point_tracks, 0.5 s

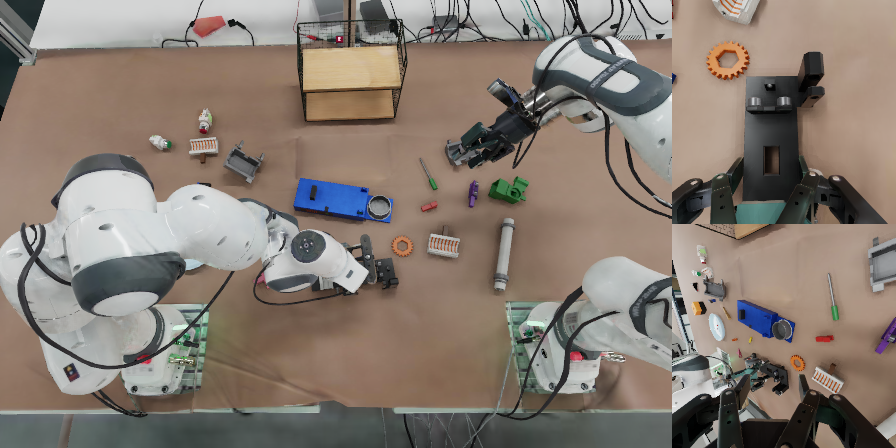R 313 -153 897, -58 46 67, 80 18 57, 60. L 53 144 1050, 32 28 91, 13 93 -33, 64. Camera 1055, -2 -33 -94
0: (508.4, 130.0, 0.816)
1: (454.1, 156.4, 0.874)
2: (474.0, 165.5, 0.920)
10: (341.7, 267.5, 0.942)
11: (356.7, 289.2, 1.037)
12: (352.3, 260.3, 1.064)

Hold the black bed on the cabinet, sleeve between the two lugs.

0: (508.4, 130.1, 0.816)
1: (454.1, 156.5, 0.874)
2: (474.0, 165.5, 0.920)
10: (338.9, 246.2, 0.896)
11: (352.6, 264.9, 0.997)
12: (351.4, 249.1, 1.012)
